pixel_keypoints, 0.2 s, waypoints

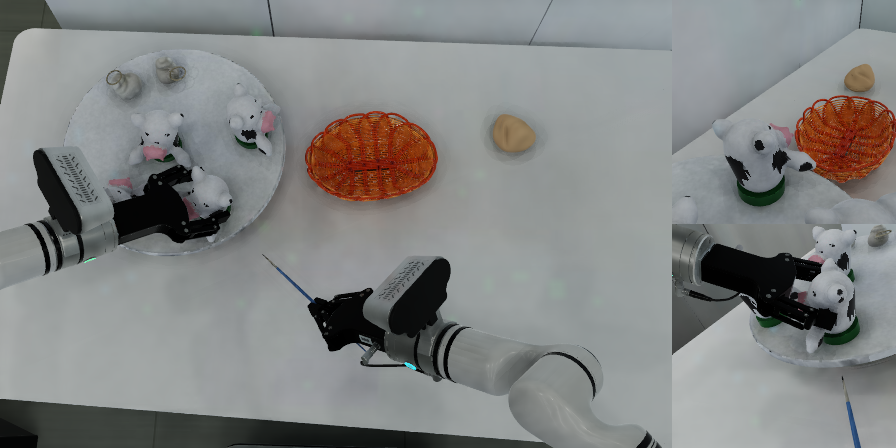R -22 106 826, -71 -14 70, 63 -58 52, 3. L -168 -35 848, 70 -28 66, 53 82 -21, 62. Camera 925, 0 -29 -96

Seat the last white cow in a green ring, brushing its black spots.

R555661500478632501487619499 L288499501389502500356421501
